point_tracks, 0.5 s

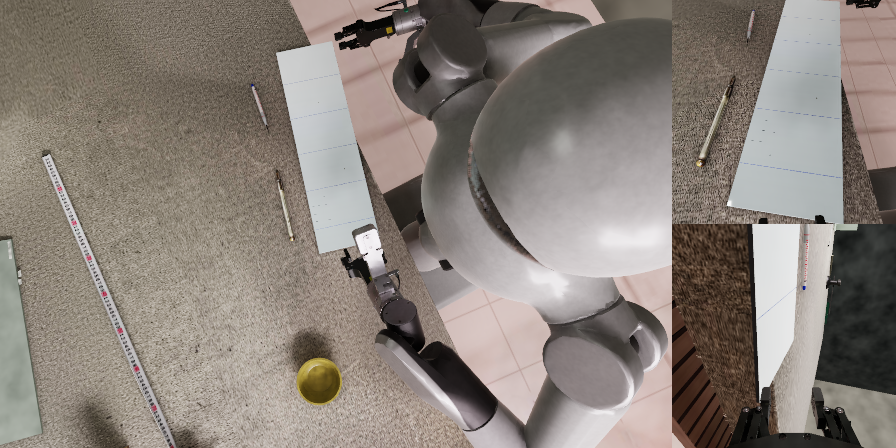R 18 -476 1038, -95 19 25, -26 -8 -96, 38. L 51 61 908, -27 -48 84, 92 -39 7, 45. Camera 996, 0 -16 -99
0: (388.6, 26.1, 1.009)
1: (345.8, 46.1, 1.066)
2: (340.3, 34.5, 1.010)
10: (377.1, 282.4, 0.807)
11: (371.5, 245.1, 0.910)
12: (345.4, 256.5, 0.906)

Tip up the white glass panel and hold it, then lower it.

0: (390.3, 34.8, 1.045)
1: (347.4, 51.5, 1.095)
2: (343.4, 39.8, 1.038)
10: (383.9, 286.1, 0.804)
11: (377.6, 248.4, 0.907)
12: (351.0, 260.3, 0.903)
